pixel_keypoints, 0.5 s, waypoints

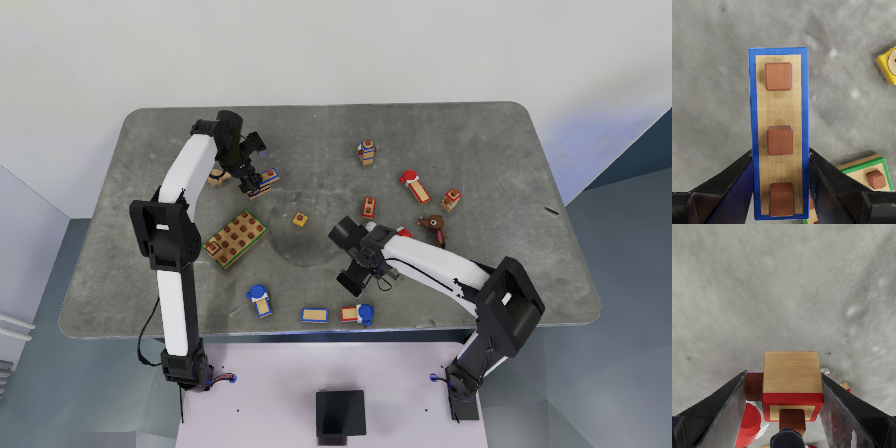R 82 78 921, 9 11 99, -76 -64 14, 42. L -221 -110 997, 23 34 91, 51 76 -41, 31. Camera 918, 0 -48 -88

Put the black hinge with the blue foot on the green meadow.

R535574509545570508538565504 L387437452411469466407462453
